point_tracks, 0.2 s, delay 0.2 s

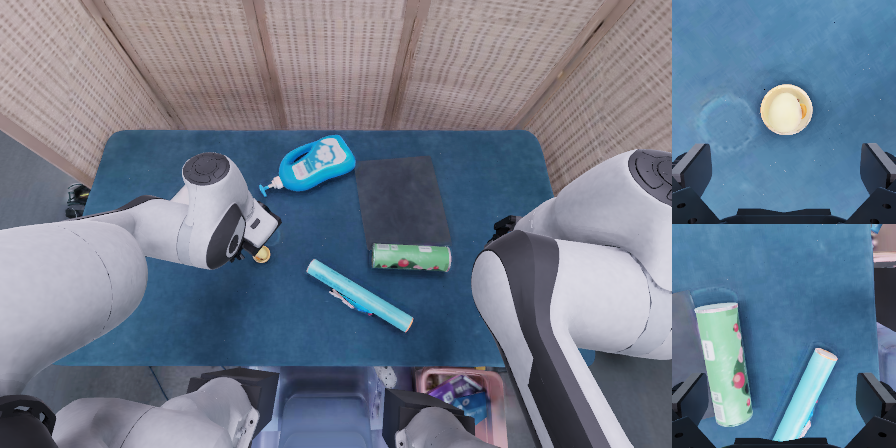R 273 85 568, -1 38 93, -15 92 -37, 85. L -205 42 796, -2 39 92, -56 76 -34, 85. Camera 875, 0 -37 -93
0: (530.4, 252.5, 0.457)
1: (490.7, 244.4, 0.588)
2: (492.7, 302.8, 0.549)
10: (240.4, 221.7, 0.685)
11: (238.5, 258.0, 0.778)
12: (266.0, 224.7, 0.814)

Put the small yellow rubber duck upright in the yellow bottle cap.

10: (239.7, 222.5, 0.680)
11: (237.9, 258.9, 0.773)
12: (265.9, 225.6, 0.808)
